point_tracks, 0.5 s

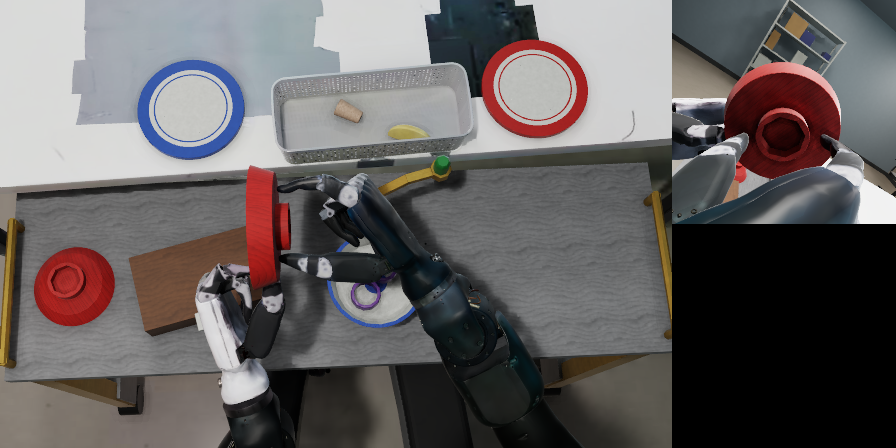R -49 0 850, -100 3 -3, -2 -95 -31, 65, tips -3 77 171, -4 160 178, -13 98 123, -34 102 116, -48 104 110. L -68 53 868, 76 -63 -19, -65 -71 -27, 2, tips 4 131 128, 0 162 136, 10 127 91, 27 127 89, 49 130 87. Camera 1004, 0 -28 -96
0: (405.2, 220.1, 0.853)
1: (289.3, 263.4, 0.863)
2: (285.7, 183.6, 0.837)
3: (-0.003, 0.077, 0.171)
4: (-0.004, 0.160, 0.178)
5: (-0.013, 0.098, 0.123)
6: (-0.034, 0.102, 0.116)
7: (-0.048, 0.104, 0.110)
10: (187.0, 344.7, 0.890)
11: (263.3, 268.0, 0.865)
12: (277.6, 282.6, 0.871)
13: (0.004, 0.131, 0.128)
14: (0.000, 0.162, 0.136)
15: (0.010, 0.127, 0.091)
16: (0.027, 0.127, 0.089)
17: (0.049, 0.130, 0.087)

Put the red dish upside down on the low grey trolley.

0: (400.8, 219.6, 0.852)
1: (283.4, 233.9, 0.852)
2: (282.4, 215.2, 0.845)
3: (-0.003, 0.084, 0.170)
4: (-0.004, 0.152, 0.178)
10: (188.1, 344.6, 0.891)
11: (265.2, 268.8, 0.865)
12: (278.2, 282.3, 0.871)
13: (0.004, 0.130, 0.128)
